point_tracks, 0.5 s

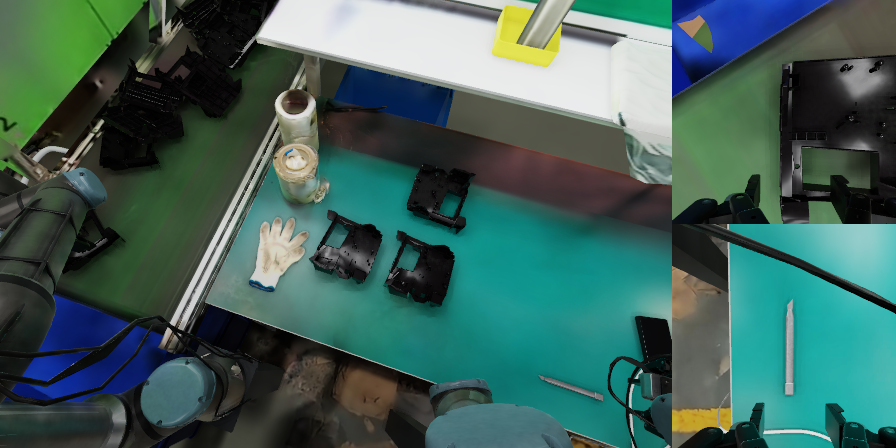R 612 353 673, 7 42 90, 31 -87 38, 54. L -651 35 858, 0 40 92, -64 -70 30, 62. Camera 915, 0 -39 -92
0: (689.2, 401.4, 0.564)
1: (637.3, 417.5, 0.659)
2: (636.1, 378.7, 0.687)
10: (48.2, 218.5, 0.748)
11: (78.8, 226.4, 0.871)
12: (91.9, 249.0, 0.846)

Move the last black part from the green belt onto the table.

0: (689.4, 401.4, 0.564)
1: (637.4, 417.5, 0.659)
2: (636.2, 378.7, 0.687)
10: (67.6, 229.3, 0.804)
11: (94.2, 235.8, 0.926)
12: (106.2, 256.3, 0.902)
